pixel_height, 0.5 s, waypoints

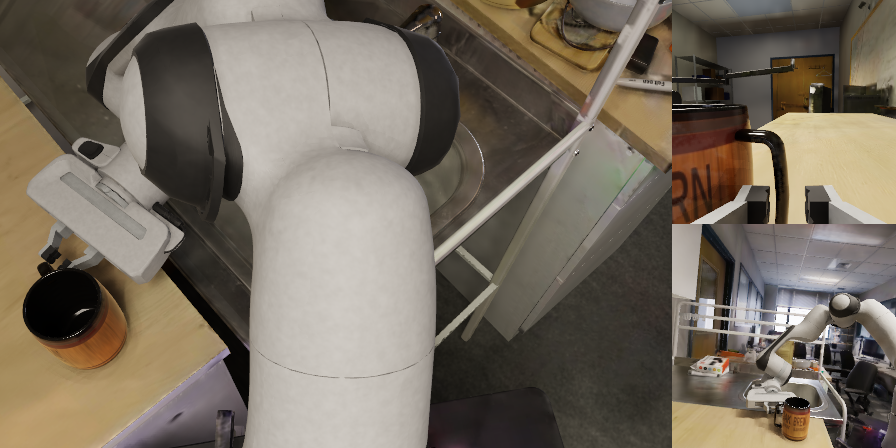R -332 748 349, -61 9 -79, -79 1 61, 19. Camera 965, 0 88 47, 100 0 0

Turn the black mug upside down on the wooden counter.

R049274213493500507481
